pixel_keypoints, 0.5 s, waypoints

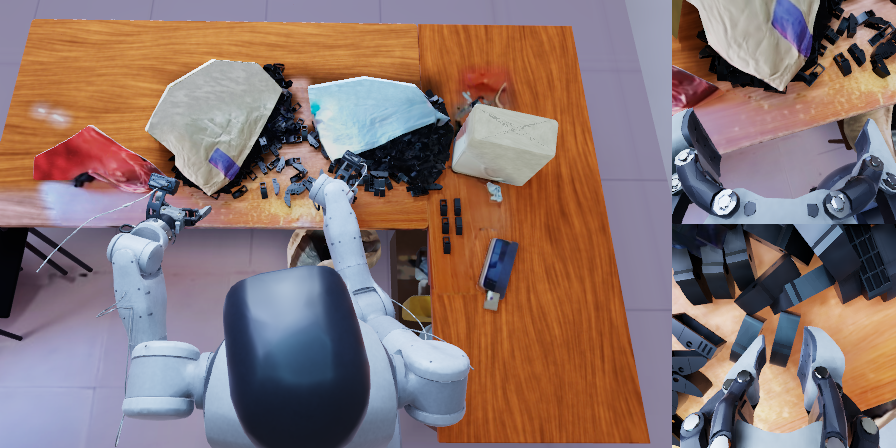R 27 -102 1402, 17 -13 98, 85 52 -8, 30. L -397 -63 1209, 23 -54 81, 96 25 -11, 126. Camera 1323, 1 -30 -95

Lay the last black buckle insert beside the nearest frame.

R503455496506450496511454498
